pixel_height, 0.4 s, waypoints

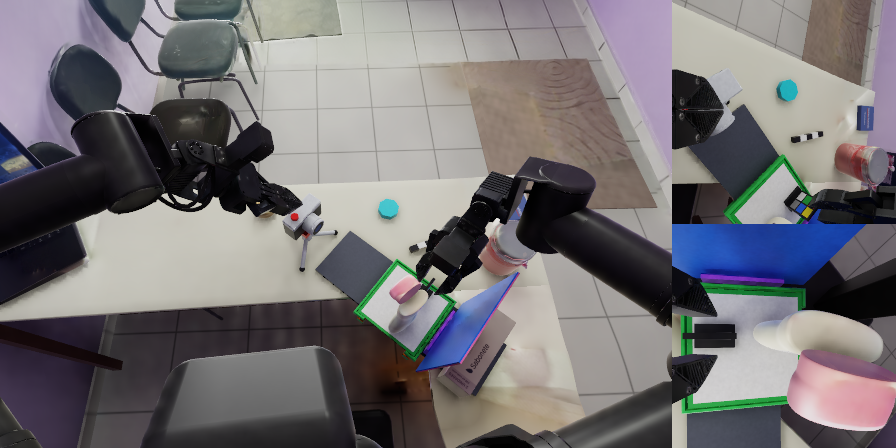R 197 798 265, -22 94 -26, -77 0 64, 35. L -85 701 394, 62 77 15, 24 0 -97, 0. Camera 919, 0 89 45, 100 0 0

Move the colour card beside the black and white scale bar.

R427288101500500500465 L294205218500500500500
